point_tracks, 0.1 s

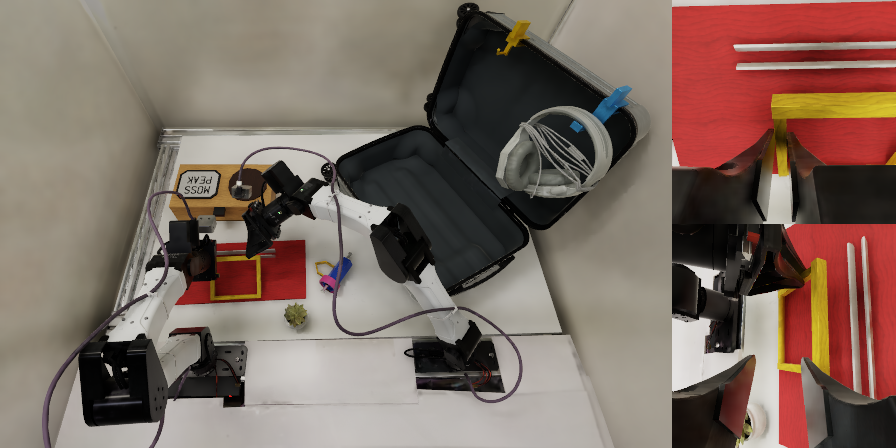R -216 61 925, -81 55 18, -3 -35 93, 41. L -328 124 967, -4 1 100, 100 -4 4, 10. Camera 950, 2 -52 -86
0: (288.0, 222.0, 0.903)
1: (248.1, 253.6, 0.896)
2: (252.7, 243.5, 0.953)
10: (195.6, 277.4, 0.847)
11: (217.1, 270.9, 0.968)
12: (205.6, 271.5, 0.967)

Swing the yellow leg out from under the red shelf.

0: (288.0, 222.0, 0.903)
1: (248.0, 253.7, 0.896)
2: (252.7, 243.4, 0.954)
10: (194.2, 288.6, 0.835)
11: (213.4, 269.7, 0.952)
12: (205.6, 270.1, 0.951)
